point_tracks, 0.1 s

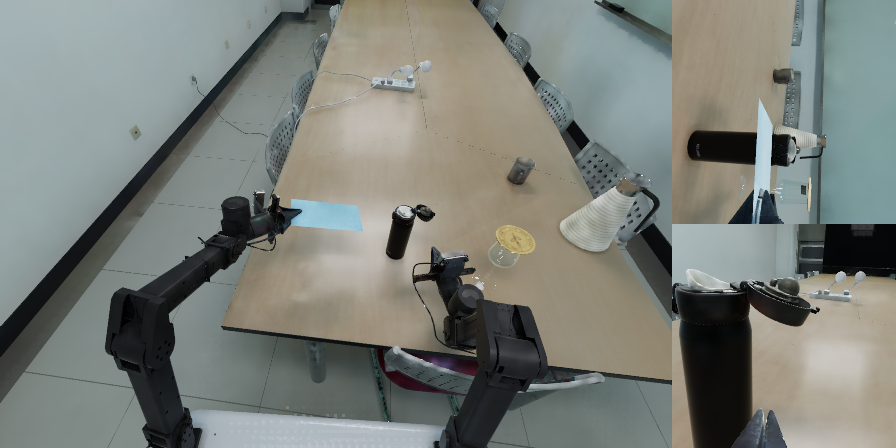R 287 80 873, -16 -80 58, 99 -11 12, 0. L -108 -33 844, 77 -32 56, 24 -66 -71, 1. Camera 860, 1 -66 -75
0: (450.2, 289.5, 0.804)
1: (431.4, 251.8, 0.872)
2: (437.9, 250.9, 0.875)
10: (258.8, 226.1, 0.777)
11: (298.1, 209.6, 0.837)
12: (297.0, 214.8, 0.852)

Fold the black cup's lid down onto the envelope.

0: (450.2, 289.5, 0.804)
1: (431.4, 251.7, 0.872)
2: (437.9, 250.9, 0.874)
10: (267.3, 218.5, 0.772)
11: (306.0, 203.2, 0.835)
12: (304.6, 208.2, 0.849)
